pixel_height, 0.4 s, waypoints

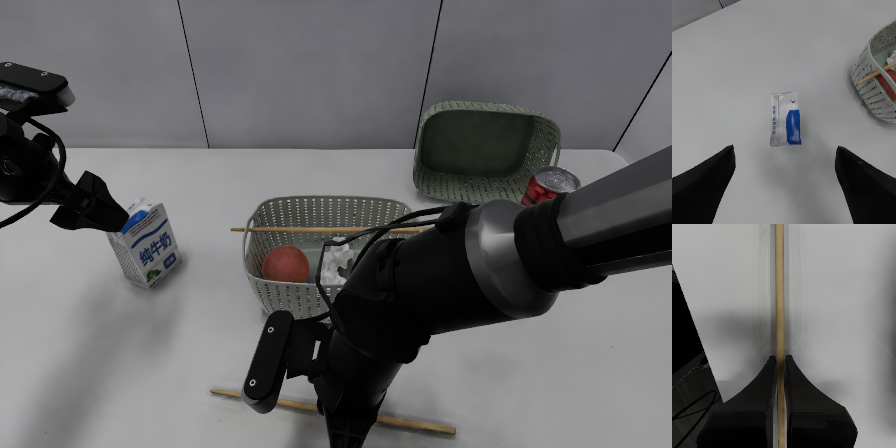R 10 428 180, -13 99 9, 16 -7 98, 5. L -266 293 340, 24 87 43, 88 0 -48, 85. Camera 446, 1 68 73, 100 -2 0

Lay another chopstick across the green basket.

R343390058500500500495 L086204152500500500499
